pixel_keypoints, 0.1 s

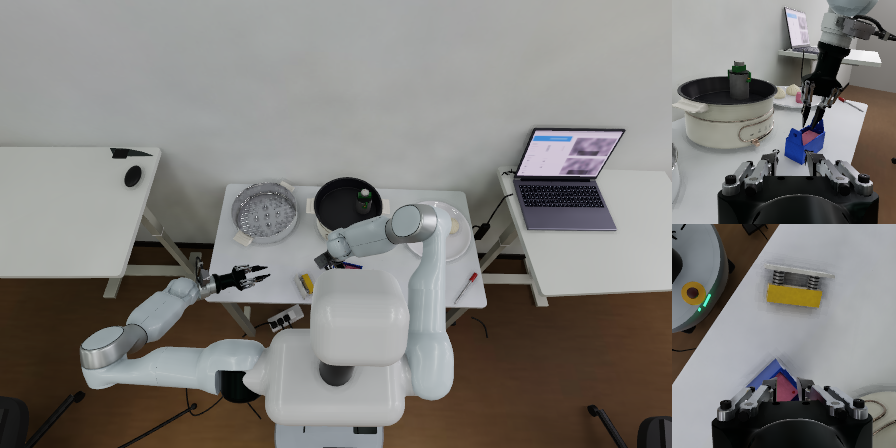R -10 174 1455, -8 36 93, -54 -80 27, 24. L -261 178 1355, 87 -16 46, 42 74 -53, 29. Camera 1465, 1 -50 -86

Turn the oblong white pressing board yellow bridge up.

R496558497495574499490566494 L399582500434581498429561502
